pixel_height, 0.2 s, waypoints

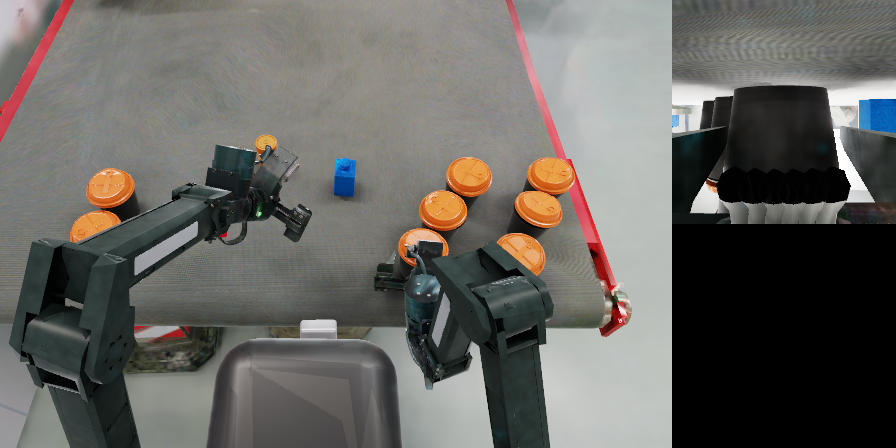R 174 809 451, 8 33 94, -100 -1 9, 87. L -79 701 505, 43 72 55, -79 1 62, 87. Camera 842, 1 84 55, 100 -2 0

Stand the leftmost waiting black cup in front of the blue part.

R418262028498499499500 L287204141
